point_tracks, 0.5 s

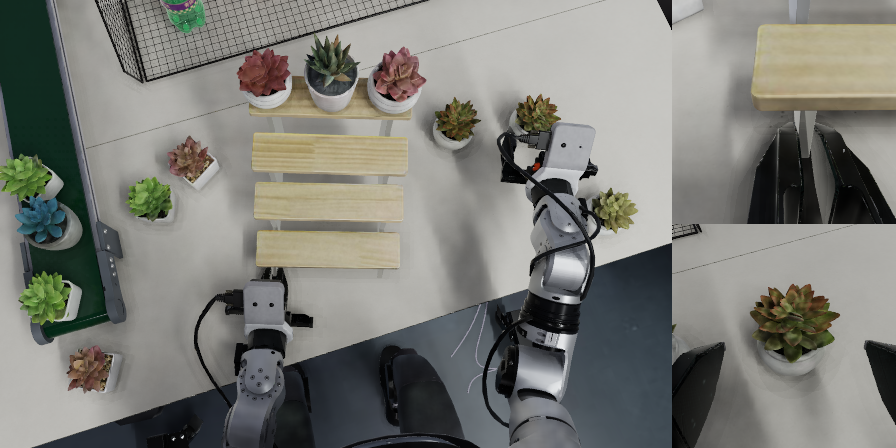R 283 -122 806, 9 -77 63, 99 10 -2, 80. L -86 66 822, 3 -78 62, 100 3 0, 8. Camera 825, 0 -23 -97
0: (553.2, 201.0, 0.731)
1: (504.5, 132.5, 0.807)
2: (577.0, 139.8, 0.806)
10: (266.5, 348.5, 0.747)
11: (284.8, 271.0, 0.822)
12: (265.3, 270.4, 0.822)

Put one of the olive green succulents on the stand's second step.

0: (538.2, 184.1, 0.784)
1: (497.2, 119.9, 0.860)
2: (565.4, 129.6, 0.857)
10: (266.5, 348.4, 0.747)
11: (282.1, 270.9, 0.821)
12: (268.0, 270.4, 0.821)
